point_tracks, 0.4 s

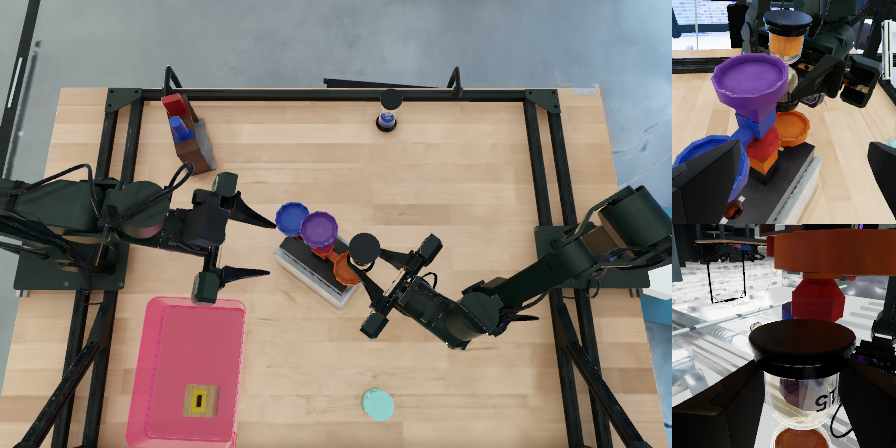R 43 55 754, -79 -59 14, -61 77 -19, 35. L -105 36 700, 91 21 36, -10 95 -30, 67. Camera 932, -1 -31 -95
0: (424.8, 305.0, 0.737)
1: (373.1, 245.1, 0.759)
2: (352.5, 272.0, 0.749)
10: (181.2, 232.2, 0.657)
11: (260.5, 277.6, 0.686)
12: (269.0, 220.7, 0.713)

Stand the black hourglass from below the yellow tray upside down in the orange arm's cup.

0: (423.4, 313.4, 0.744)
1: (363.6, 264.8, 0.763)
2: (356.6, 274.9, 0.758)
10: (181.2, 232.1, 0.657)
11: (260.5, 277.6, 0.686)
12: (269.0, 220.7, 0.713)
